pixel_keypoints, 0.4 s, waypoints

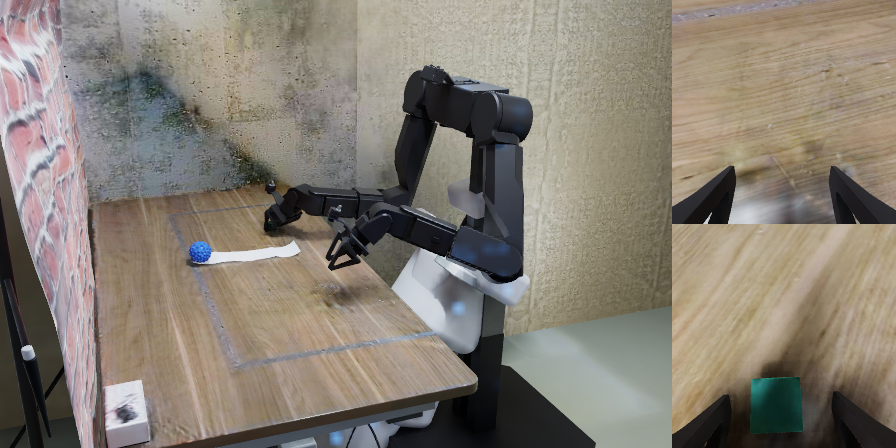R -202 6 2248, -53 57 63, 61 -26 75, 62. L -11 93 1753, -74 66 15, -12 -34 93, 59. Camera 791, 0 -94 -34

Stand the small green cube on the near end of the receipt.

R454471501428508503443498499 L531509500494545502497566498
